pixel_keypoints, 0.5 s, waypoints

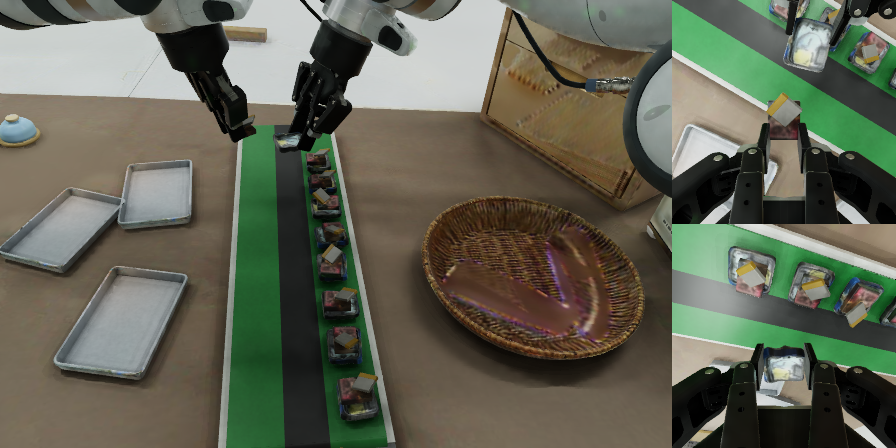R -51 -129 763, -42 78 46, 39 62 -68, 36. L -143 -132 712, 17 62 76, 60 55 -58, 25. Camera 516, 3 -75 -66

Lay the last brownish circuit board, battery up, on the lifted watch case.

R499258501463365485467375517 L390236521421358522417347503
